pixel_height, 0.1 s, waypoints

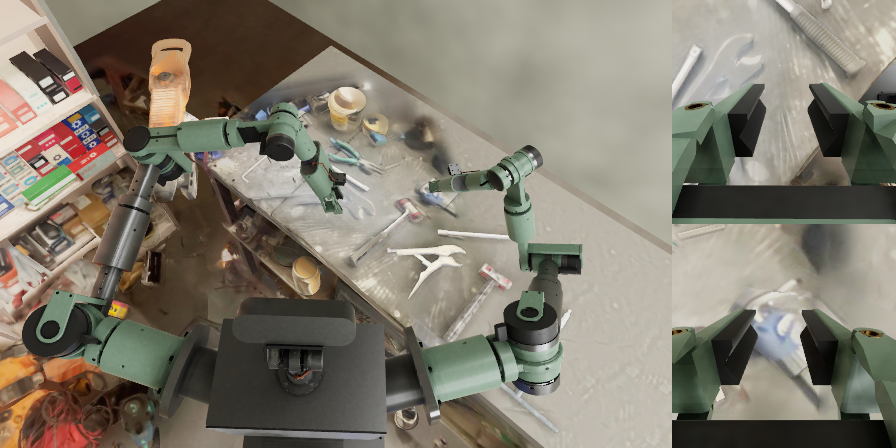R 335 998 693, -9 85 53, 99 1 16, 32. L 27 925 584, 35 94 -2, -6 0 -100, 31. Camera 1072, 2 87 49, 100 -2 0

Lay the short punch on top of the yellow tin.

R423174072504547504501 L338203147499500501502
